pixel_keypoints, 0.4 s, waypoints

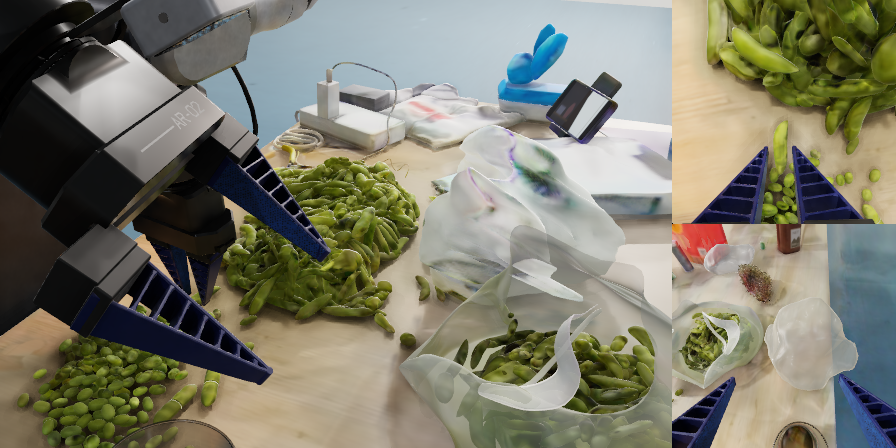R -24 36 340, 79 60 11, -23 47 -85, 103. L -152 74 735, 7 82 57, 84 26 -48, 26. Camera 428, 0 -88 -47

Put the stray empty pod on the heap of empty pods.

L340467502377612503349594500
